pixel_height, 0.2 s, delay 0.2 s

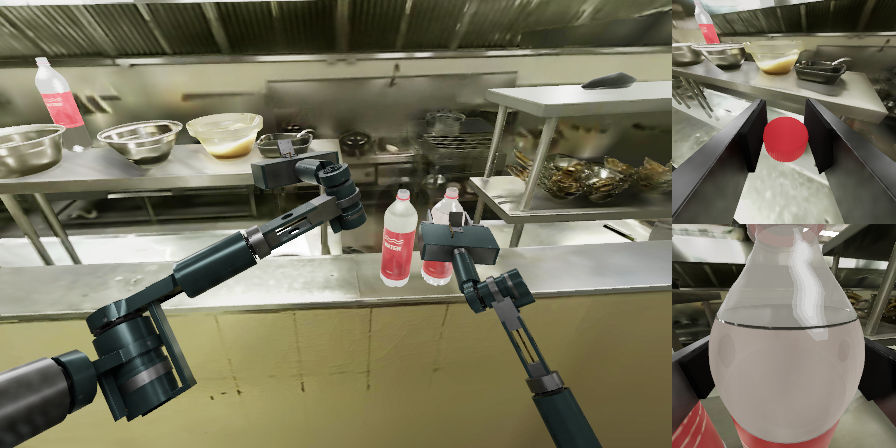R 272 397 686, 12 -1 99, 99 0 -12, 78. L -131 258 681, -45 27 85, 88 0 47, 29. Base. Head 0 31. Camera 592, 0 52 86, 100 1 0

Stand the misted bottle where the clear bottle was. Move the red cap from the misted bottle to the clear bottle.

R449218200496502500485 L278166334500500500489 B500500500 E500500
